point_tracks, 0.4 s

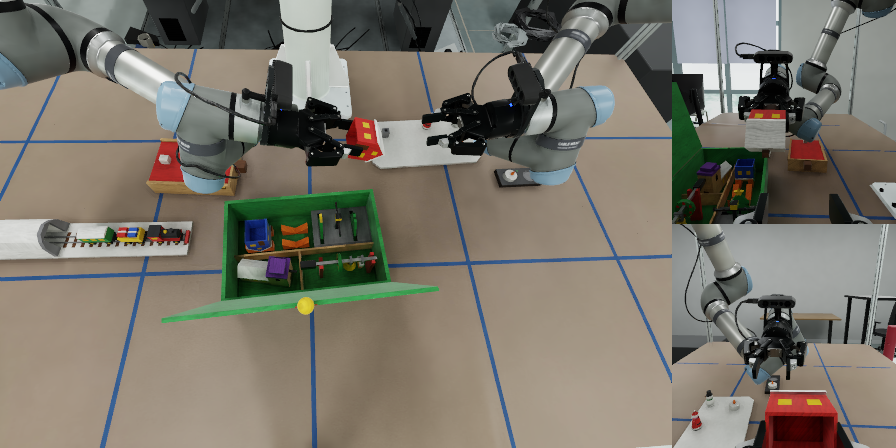R 37 -161 556, 95 8 30, 6 90 -42, 57. L 190 -192 603, -99 11 11, -5 -91 41, 54. Camera 707, 5 -42 -91
0: (292.2, 127.2, 0.519)
1: (353.9, 123.0, 0.572)
2: (357.5, 154.9, 0.539)
10: (490.5, 121.0, 0.590)
11: (425.7, 115.9, 0.618)
12: (432.3, 144.3, 0.588)

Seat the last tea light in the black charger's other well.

0: (285.7, 125.0, 0.497)
1: (347.3, 135.1, 0.557)
2: (349.0, 150.7, 0.541)
10: (496.3, 115.8, 0.598)
11: (431.5, 116.6, 0.641)
12: (438.1, 144.0, 0.612)
